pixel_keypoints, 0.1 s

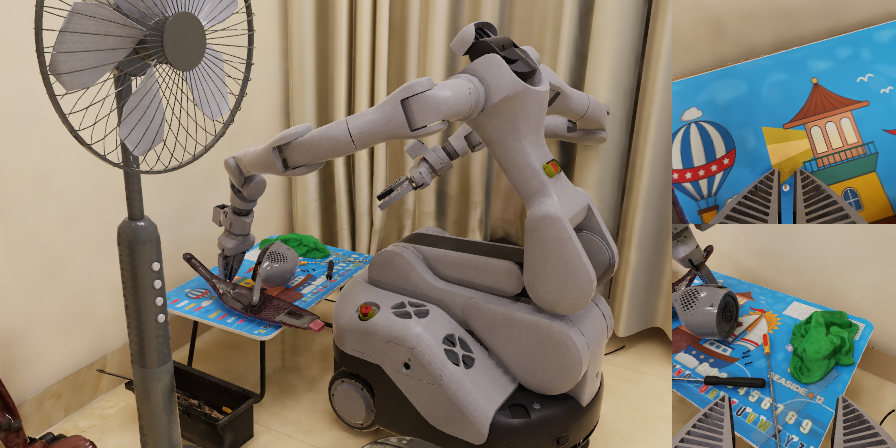R 141 -70 2169, -79 58 21, -1 -34 94, 80. L -310 153 2039, -24 80 55, 72 -24 65, 11. Camera 875, 0 -94 -34

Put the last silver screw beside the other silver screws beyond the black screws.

R578431500547475498545457502 L399534501398580502387586499
